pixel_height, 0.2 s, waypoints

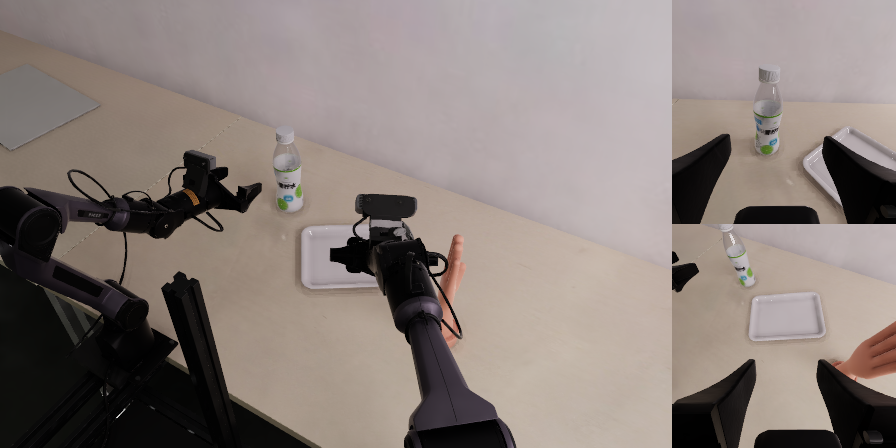R 65 690 648, -7 69 72, 100 9 1, 60. L -206 765 930, 58 24 78, 80 -4 -59, 93. Camera 970, 0 69 72, 100 1 0

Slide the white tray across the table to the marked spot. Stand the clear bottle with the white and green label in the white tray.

R354236256483497498495 L252179177498498503499
